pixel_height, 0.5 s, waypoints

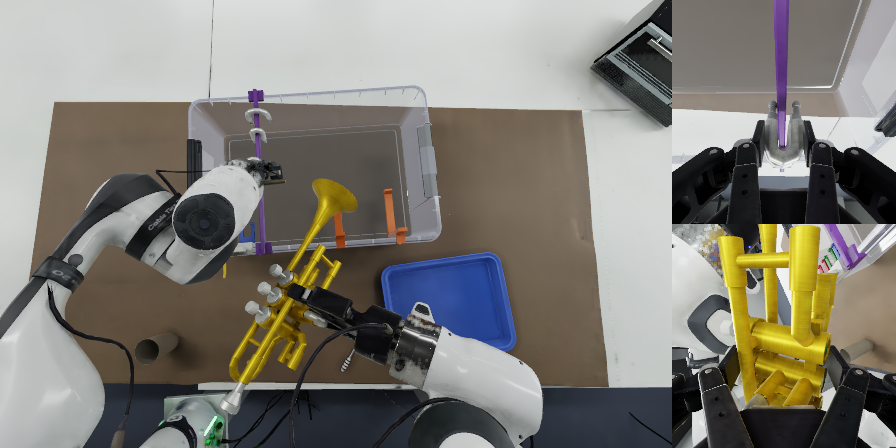R -56 523 -54, -89 33 33, 17 89 -41, 76. L -173 669 216, -6 87 49, -100 -2 -9, 35. Camera 891, 1 99 13, 100 -1 0

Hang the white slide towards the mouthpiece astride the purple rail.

R299299367499499500460 L257166201501500499465
